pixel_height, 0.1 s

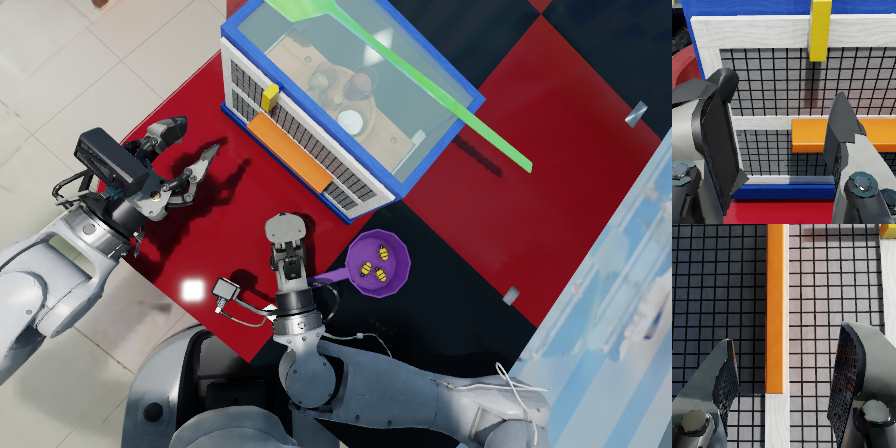R 64 667 77, -18 0 98, 0 -100 0, 44. L -54 552 165, 65 -1 76, 76 0 -65, 37. Camera 846, 22 97 11, 97 -22 0

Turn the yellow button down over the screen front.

done
